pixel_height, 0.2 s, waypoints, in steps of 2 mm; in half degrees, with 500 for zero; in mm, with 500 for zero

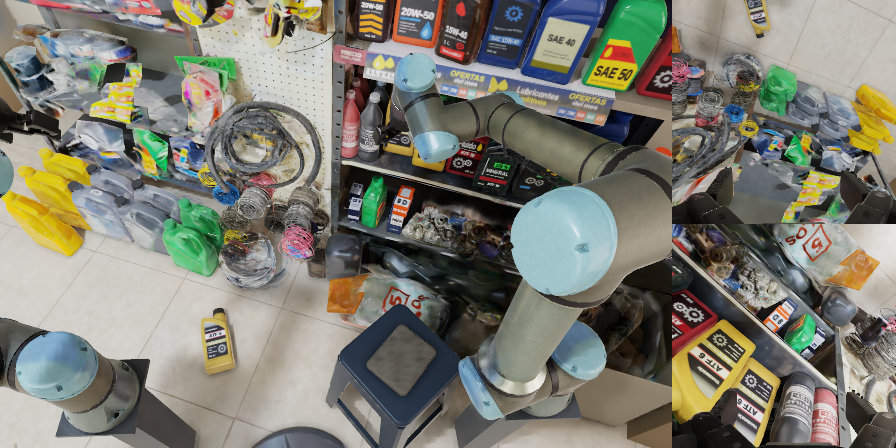R 162 794 846, 4 91 42, -91 21 -36, 87. L -578 610 646, 0 87 49, -100 3 -4, 87. Camera 1635, 0 81 59, 100 0 0

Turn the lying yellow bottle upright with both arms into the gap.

R388141426482476493501 L035137513500500500501
